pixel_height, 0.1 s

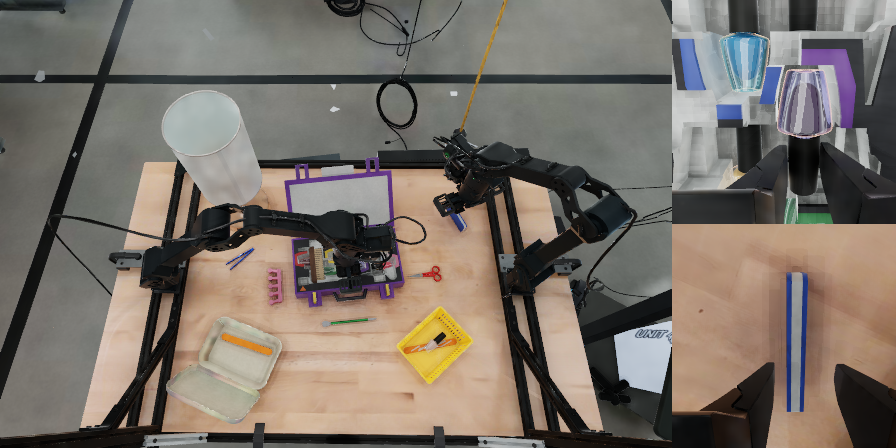R 332 992 493, 0 100 0, 91 0 41, 30. L 21 1014 336, 7 100 1, 11 0 -99, 15. Camera 1055, -1 91 41, 100 1 0

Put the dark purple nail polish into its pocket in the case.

R461208063500500500499 L348267036500500500485
